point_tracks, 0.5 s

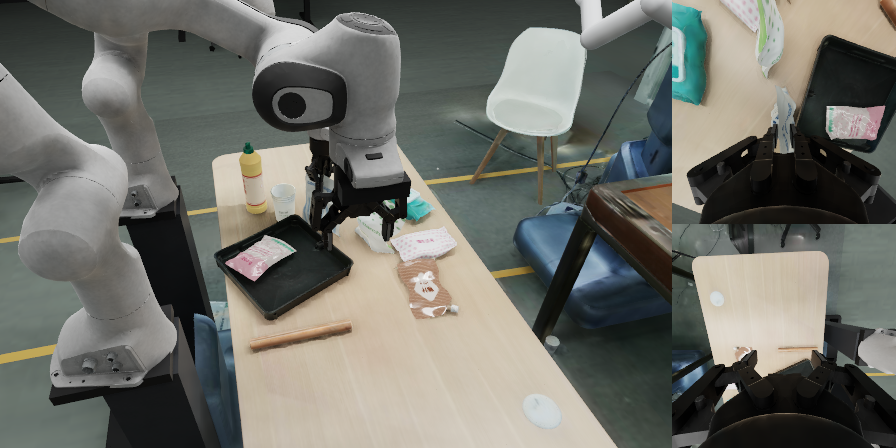R 34 25 746, 0 77 63, -97 14 -17, 85. L -38 -112 1327, -4 81 58, -59 45 -67, 19. Camera 909, 0 -77 -63
0: (360.2, 175.9, 0.670)
1: (389.3, 234.9, 0.755)
2: (325.1, 244.5, 0.737)
10: (323.5, 145.6, 1.257)
11: (318.1, 187.1, 1.314)
12: (326.5, 181.6, 1.340)

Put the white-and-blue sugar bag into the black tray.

0: (360.4, 176.0, 0.670)
1: (389.4, 235.0, 0.755)
2: (325.2, 244.6, 0.737)
10: (307.0, 130.5, 1.162)
11: (303.0, 173.7, 1.228)
12: (309.4, 171.7, 1.238)
